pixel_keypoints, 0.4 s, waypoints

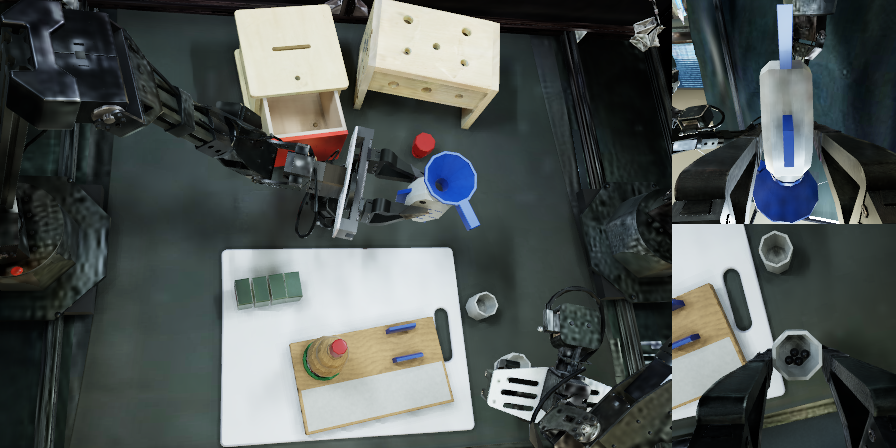R 238 195 786, -9 -11 99, 98 19 11, 35. L 116 -36 782, 97 21 11, 16 -92 35, 33. Camera 863, 17 -32 -93

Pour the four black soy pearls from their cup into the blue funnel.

R741653373662636388695641393 L499430500589439497585481502
